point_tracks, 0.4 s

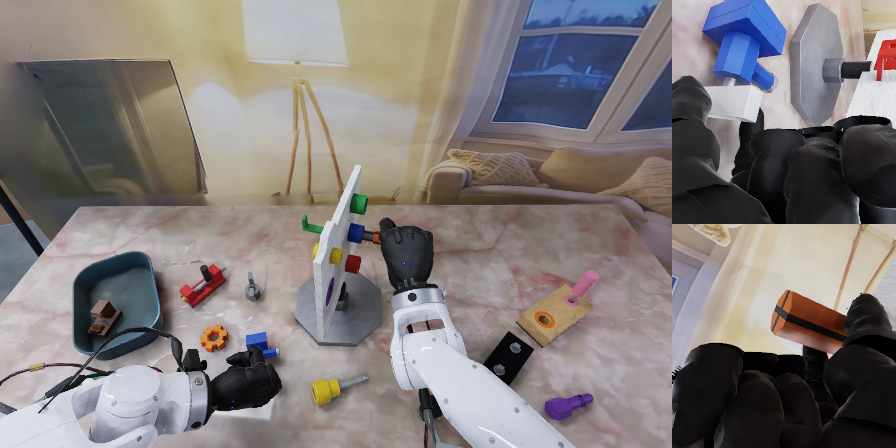R 104 29 700, -31 -9 95, -24 97 1, 21, tips -12 -133 178, -12 -169 181, -18 -134 104, -4 -136 98, 14 -135 95. L -147 279 686, -8 33 94, 98 -15 13, 30, tips 8 133 195, 10 174 183, 1 131 108, 14 131 99, 30 132 94. Camera 720, 0 -71 -71
0: (423.7, 249.0, 0.587)
1: (392.6, 229.0, 0.700)
2: (387.4, 249.6, 0.700)
3: (-0.012, -0.133, 0.178)
4: (-0.012, -0.169, 0.181)
5: (-0.018, -0.134, 0.104)
6: (-0.004, -0.136, 0.098)
7: (0.014, -0.135, 0.095)
10: (248.3, 375.5, 0.574)
11: (271.0, 369.1, 0.690)
12: (244.5, 374.5, 0.683)
13: (0.008, 0.133, 0.195)
14: (0.010, 0.174, 0.183)
15: (0.001, 0.131, 0.108)
16: (0.014, 0.131, 0.099)
17: (0.030, 0.132, 0.094)

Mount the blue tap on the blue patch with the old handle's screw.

0: (423.8, 248.9, 0.587)
1: (391.4, 234.1, 0.700)
2: (388.8, 244.4, 0.700)
4: (-0.013, -0.170, 0.182)
10: (249.0, 375.3, 0.574)
11: (263.8, 371.0, 0.688)
12: (253.1, 373.2, 0.685)
13: (0.019, 0.144, 0.189)
14: (0.015, 0.163, 0.177)
